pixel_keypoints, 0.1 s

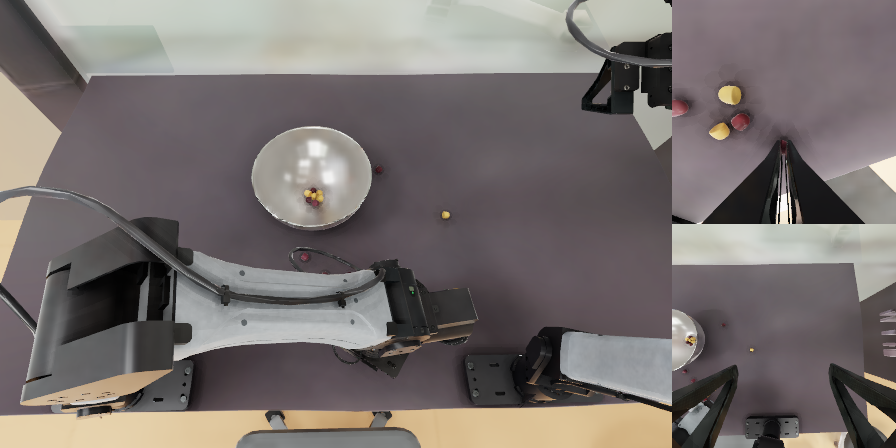R 346 -145 420, -2 -2 100, 100 -1 2, 98. L 50 195 576, -3 45 89, 84 49 -22, 7. Camera 617, 1 -45 -89

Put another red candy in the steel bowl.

R889245500746315500844314500 L542659491538686494526675492
